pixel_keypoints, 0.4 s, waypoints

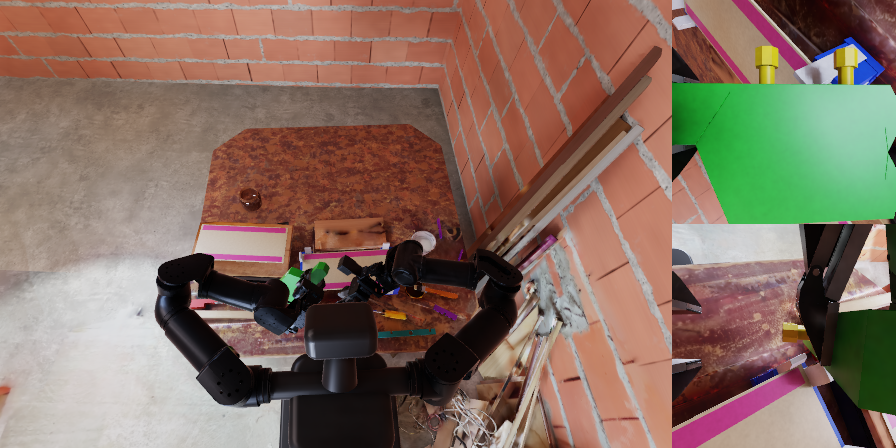R 18 260 1224, -63 48 62, 25 -63 74, 35. L -71 174 1187, 14 -41 90, -79 -60 -15, 40. Camera 1328, -1 -50 -87

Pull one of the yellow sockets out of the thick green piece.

R521585502489611482494591493 L471611500477576503481581497
